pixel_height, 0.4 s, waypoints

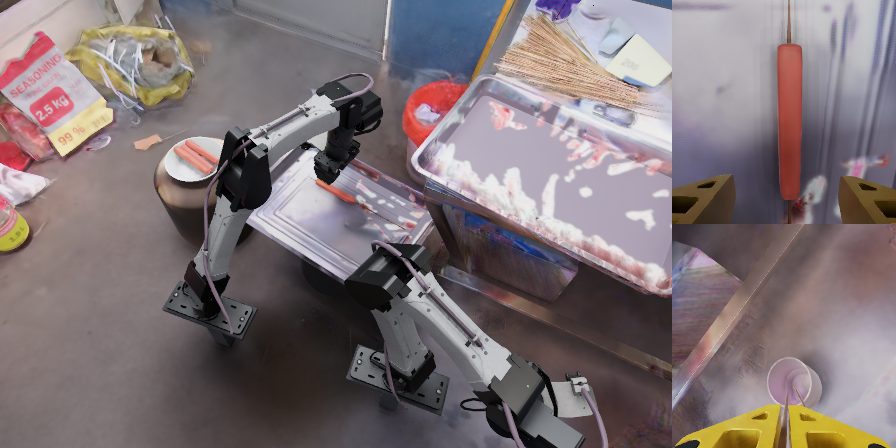R 365 838 211, 63 65 42, 19 39 -90, 2. L -10 848 724, -12 98 14, 56 -5 83, 43. Camera 1208, 0 83 56, 100 0 0

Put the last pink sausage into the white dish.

R537386330500500500498 L334181319496500503495
